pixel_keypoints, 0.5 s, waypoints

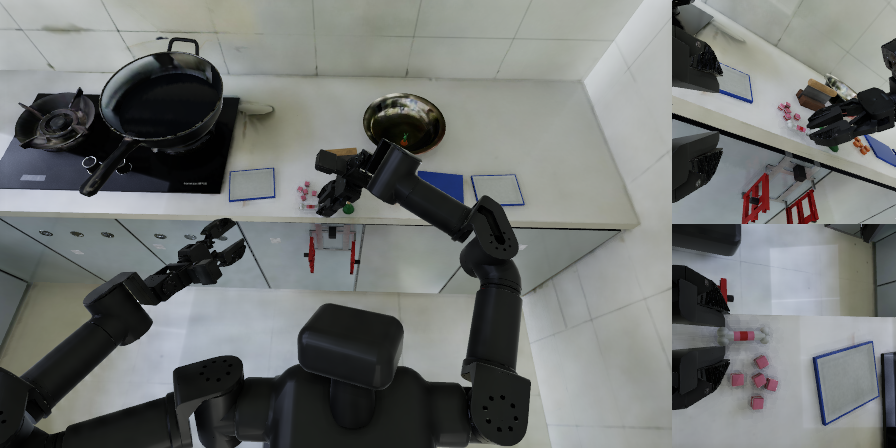R -44 -55 1087, -57 36 74, 6 -88 47, 21. L -266 24 987, 51 -48 72, 36 88 33, 42. Camera 961, 0 -47 -88

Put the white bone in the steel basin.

R514423447488459454489447449 L367550500407530501395496499
